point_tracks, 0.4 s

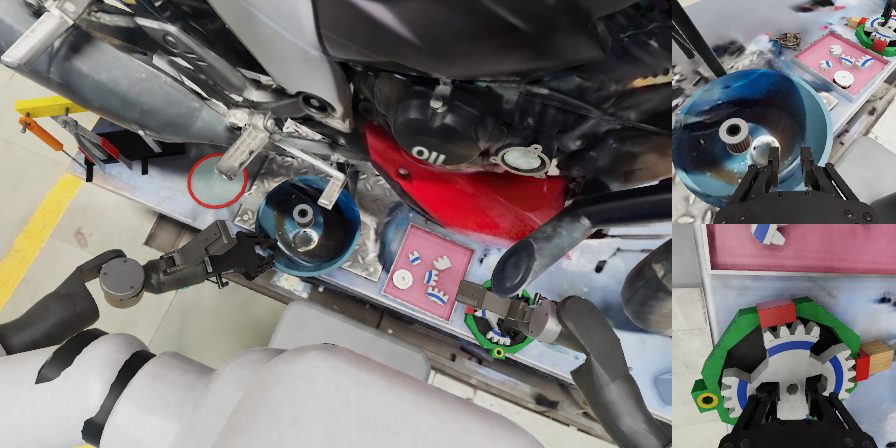R 351 187 850, 7 14 99, 34 -93 10, 25. L -116 47 775, 82 -18 54, 37 88 -28, 20. Camera 904, 0 -30 -95
0: (527.7, 319.8, 0.732)
1: (501.9, 324.7, 0.848)
2: (508.4, 303.8, 0.853)
10: (212.0, 263.5, 0.710)
11: (278.0, 258.6, 0.769)
12: (271.0, 239.5, 0.781)

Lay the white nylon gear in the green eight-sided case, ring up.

0: (526.9, 320.1, 0.738)
1: (503.4, 319.2, 0.856)
2: (506.2, 310.0, 0.858)
10: (212.0, 263.4, 0.710)
11: (278.1, 258.4, 0.769)
12: (271.0, 239.3, 0.780)
